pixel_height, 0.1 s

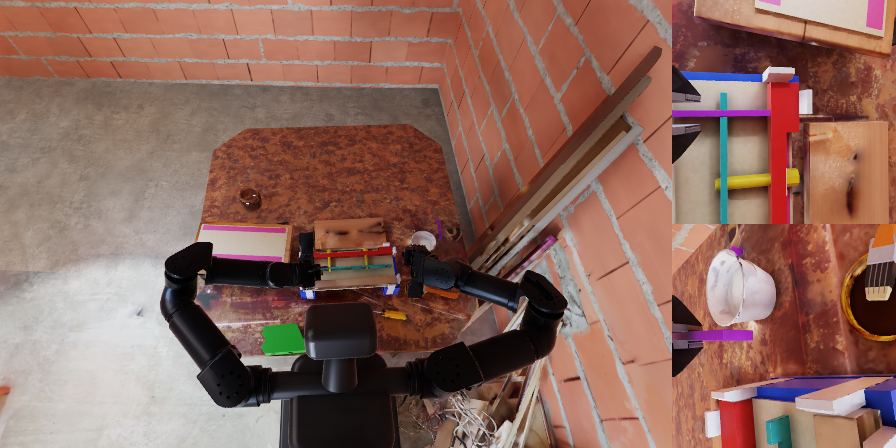R 266 1181 564, 6 77 63, -100 0 9, 6. L -100 1196 477, -2 94 34, 100 0 5, 17. Camera 1328, -1 87 50, 100 1 0

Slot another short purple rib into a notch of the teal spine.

R402251145500494500494 L311274131500500500501
